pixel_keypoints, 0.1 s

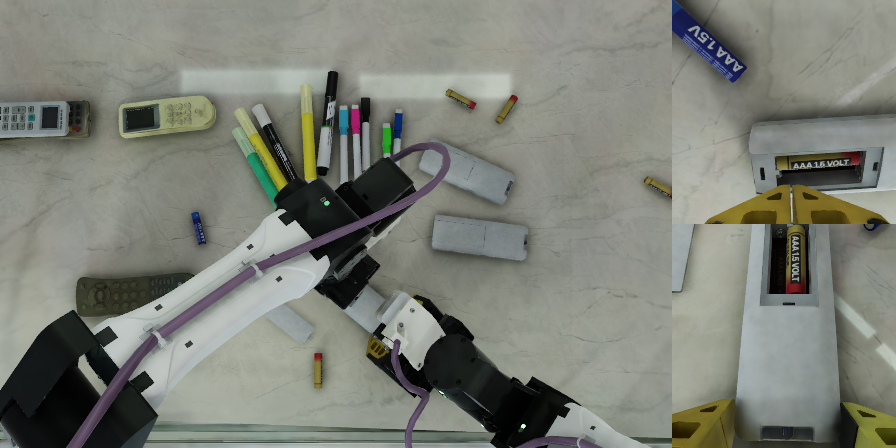R 68 128 822, -57 -33 75, 63 -76 15, 44. L -7 57 804, 2 22 98, 75 64 -16, 0. Camera 847, -1 -20 -98

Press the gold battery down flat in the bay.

R621724500541677501568628499 L491545482500579485487563485
